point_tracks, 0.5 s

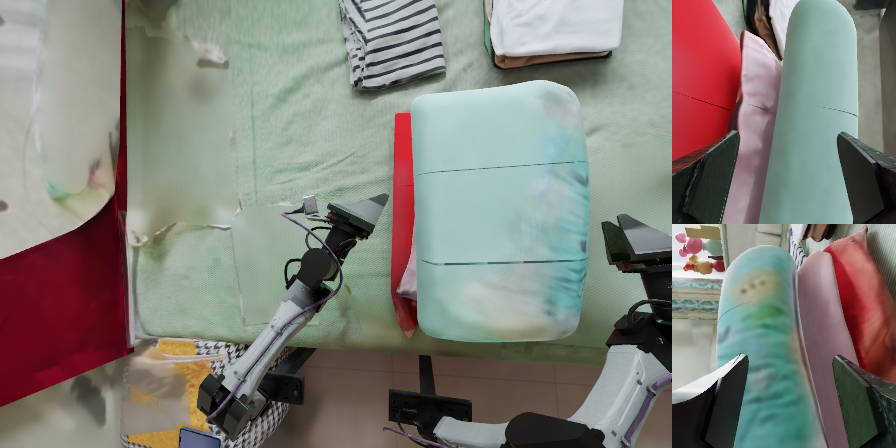R 525 1 548, -12 -97 21, 41 14 90, 68. L 91 -47 633, 46 -89 7, -2 -9 -100, 80. Camera 855, -26 -4 -97
0: (641.1, 290.3, 0.523)
1: (631.5, 220.7, 0.508)
2: (609.9, 227.4, 0.588)
10: (353.0, 252.0, 0.624)
11: (381.4, 197.6, 0.583)
12: (375.8, 205.5, 0.683)

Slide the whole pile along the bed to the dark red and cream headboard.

0: (634.5, 287.9, 0.607)
1: (603.2, 233.4, 0.612)
2: (595.7, 236.3, 0.678)
10: (354.6, 244.5, 0.732)
11: (381.3, 199.6, 0.700)
12: (373.1, 205.3, 0.792)
